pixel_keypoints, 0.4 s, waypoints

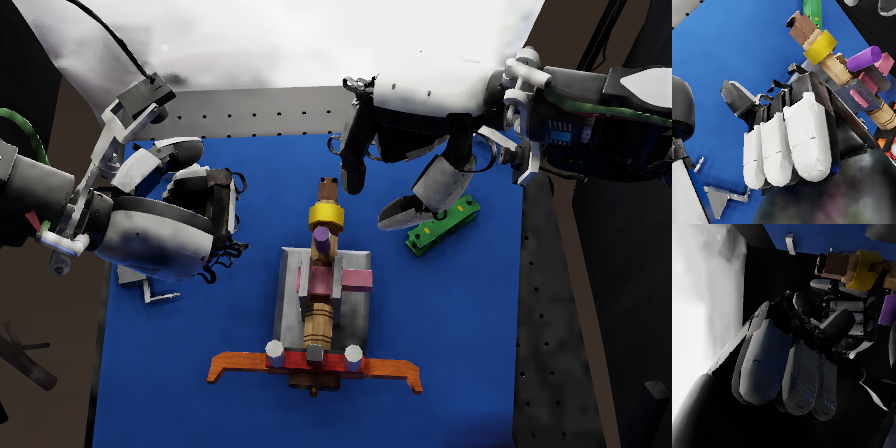R 32 -22 619, -70 71 3, 67 67 -30, 27, tips 46 100 66, 49 47 72, 27 75 4, 40 74 -11, 54 71 -26. L -122 -54 678, 8 -30 95, 70 69 16, 26, tips 30 -101 71, 28 -52 73, 13 -73 13, 26 -76 -3, 41 -77 -15. Camera 684, 0 -46 -89

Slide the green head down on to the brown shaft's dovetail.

R706332592602431652641493644t500503501i500497501 L340466500396446501357389499t500500500i500500500m500500500
